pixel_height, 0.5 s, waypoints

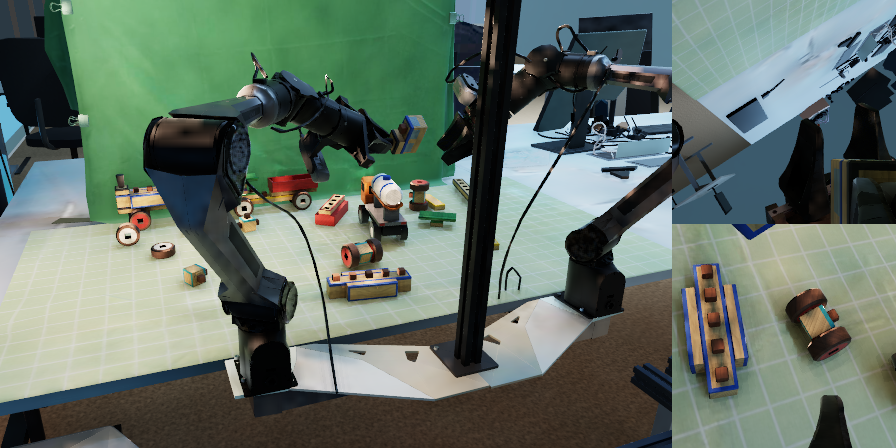R 212 241 1013, -70 70 15, 0 -21 98, 52. L 76 209 930, 71 42 57, -29 -57 77, 17. Camera 499, 0 36 93, 100 0 0

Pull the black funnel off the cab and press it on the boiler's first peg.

R438141282521464521500 L380145286498500500485
